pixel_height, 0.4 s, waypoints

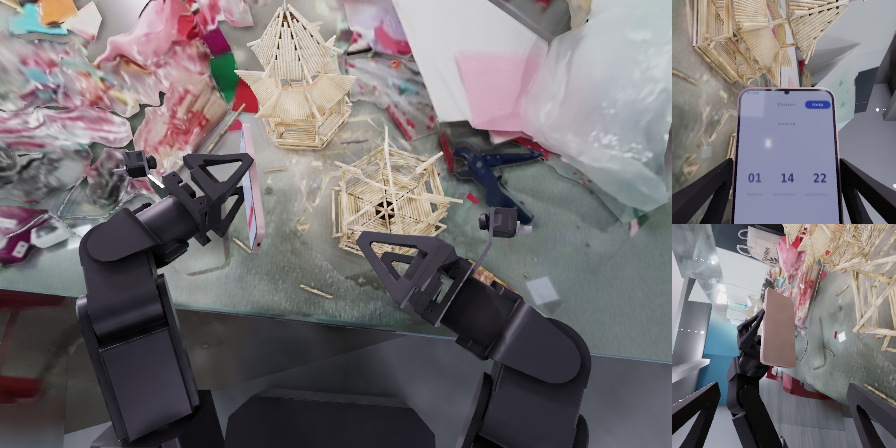R 40 342 104, -77 21 61, 32 94 8, 99. L -143 378 224, 62 29 73, 35 -94 7, 78. Camera 551, -3 93 38, 100 3 0

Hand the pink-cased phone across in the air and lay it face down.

R353238220495494515500 L246169201505497484459
